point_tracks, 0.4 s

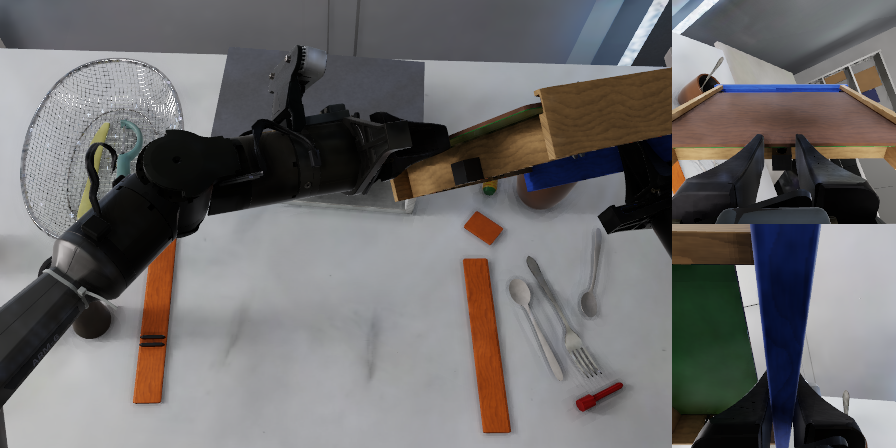R 288 -81 667, -36 -86 36, 89 -20 40, 12. L 77 -72 612, 90 -18 39, 38 -8 -92, 27. Camera 861, 3 -48 -87
0: (706.2, 249.3, 0.623)
1: (625.2, 142.0, 0.660)
2: (649.3, 136.9, 0.673)
10: (297.9, 162.8, 0.565)
11: (438.1, 136.9, 0.590)
12: (411.3, 147.2, 0.633)

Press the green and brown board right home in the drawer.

0: (706.6, 249.5, 0.623)
1: (630.4, 141.1, 0.663)
2: (645.5, 137.9, 0.671)
10: (316.4, 156.6, 0.572)
11: (454.3, 129.1, 0.596)
12: (426.2, 140.4, 0.641)
